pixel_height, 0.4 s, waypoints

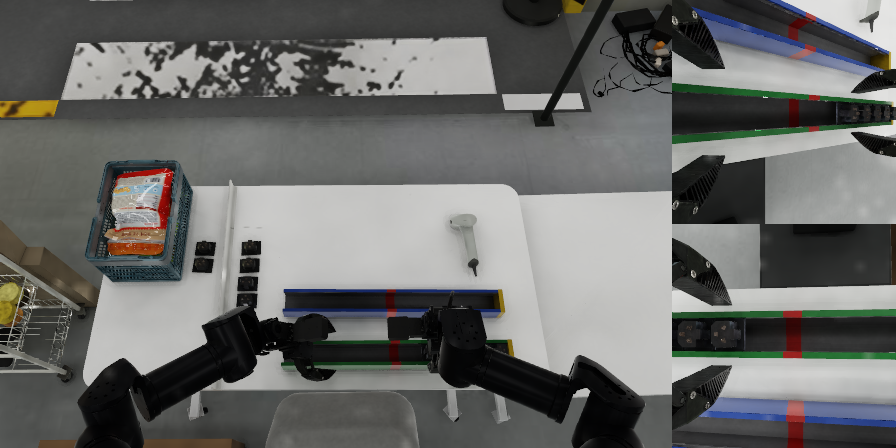R 215 1284 292, 0 100 0, 0 0 100, 72. L -17 1307 292, 62 79 1, 1 0 -100, 94. Camera 1362, -1 90 45, 100 1 0

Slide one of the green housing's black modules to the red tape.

R431350077500500500496 L336353054500501500496
